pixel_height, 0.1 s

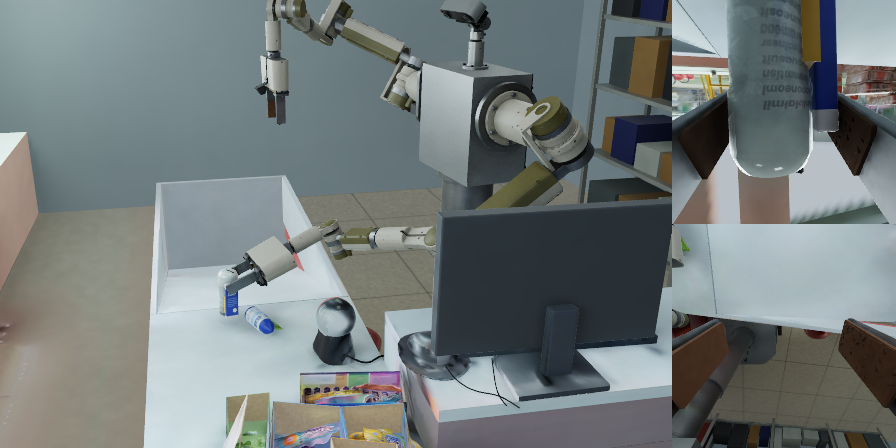R -172 443 2117, 1 100 -1, -34 1 94, 84. L -272 783 1711, -85 37 -37, 39 -1 -92, 61. Camera 894, 0 34 94, 100 0 0

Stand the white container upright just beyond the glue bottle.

R276116451500500500500 L229287098500500501489
